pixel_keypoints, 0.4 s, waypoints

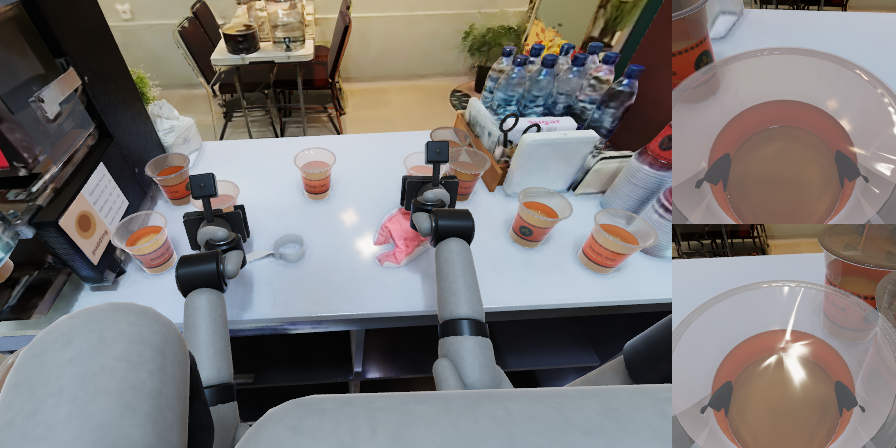R 195 -93 749, 3 -41 91, 100 1 -3, 65. L -239 -21 695, -19 -39 90, 98 -15 14, 65. Base. Camera 530, -2 -70 -72

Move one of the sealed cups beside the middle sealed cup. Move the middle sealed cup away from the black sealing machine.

R586441436554415442589414447 L372499468410461468372464482 B500500500
